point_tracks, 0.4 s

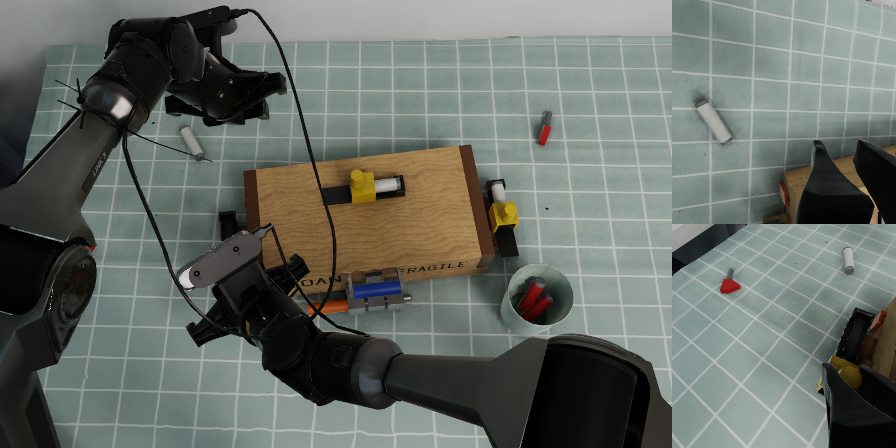R -127 58 819, -44 -31 84, 80 -56 21, 15. L -106 -140 863, 30 11 95, 95 -13 -28, 26. Camera 849, -3 -38 -93
0: (264.2, 316.7, 0.719)
1: (215.6, 281.9, 0.816)
2: (240.2, 264.8, 0.823)
10: (204.3, 82.1, 0.749)
11: (267.7, 107.7, 0.857)
12: (233.6, 114.2, 0.870)

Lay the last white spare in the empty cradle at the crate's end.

0: (264.0, 316.9, 0.718)
1: (220.7, 278.4, 0.817)
2: (234.8, 268.6, 0.821)
10: (140.9, 97.3, 0.779)
11: (194.4, 116.5, 0.896)
12: (163.0, 135.3, 0.898)
